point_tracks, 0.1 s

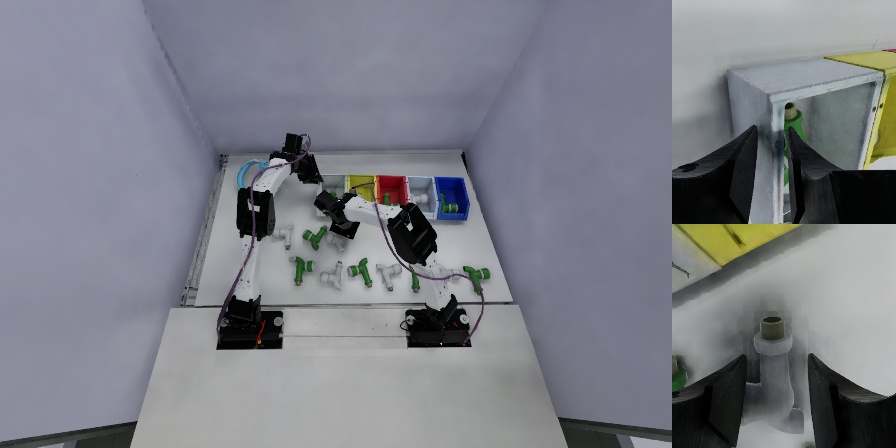R 35 36 1076, 19 14 97, 90 37 -23, 45. L -72 -184 1144, 49 -1 87, 84 -26 -47, 22. Camera 965, 0 -52 -86
0: (339.6, 229.3, 0.960)
1: (337.6, 230.1, 1.084)
2: (352.8, 236.4, 1.069)
10: (301.1, 175.1, 1.039)
11: (322.6, 177.7, 1.134)
12: (314.4, 181.1, 1.154)

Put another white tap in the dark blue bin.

0: (339.4, 229.8, 0.968)
1: (337.5, 230.7, 1.093)
2: (352.8, 236.7, 1.077)
10: (301.1, 175.1, 1.039)
11: (320.7, 178.5, 1.139)
12: (316.3, 180.3, 1.149)
